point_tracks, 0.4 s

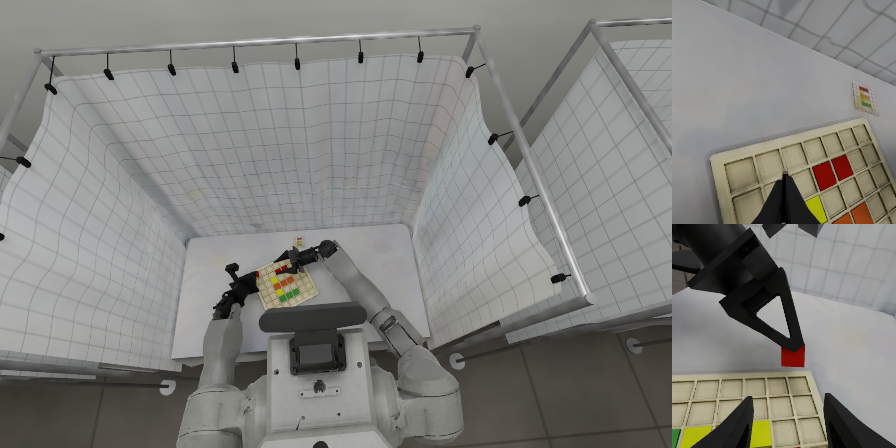R -227 169 1318, -94 33 7, -30 -91 29, 43. L -324 199 1328, 21 -43 88, 89 -29 -35, 2. Camera 1355, 0 -45 -90
0: (306.6, 257.0, 1.310)
1: (280.1, 274.6, 1.309)
2: (276.1, 259.5, 1.327)
10: (240.1, 292.9, 1.223)
11: (256.3, 273.7, 1.324)
12: (251.8, 275.0, 1.332)

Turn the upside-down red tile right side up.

0: (306.6, 257.0, 1.310)
1: (280.1, 274.8, 1.309)
2: (276.0, 259.3, 1.328)
10: (240.0, 291.1, 1.225)
11: (250.6, 274.9, 1.337)
12: (245.9, 276.0, 1.339)
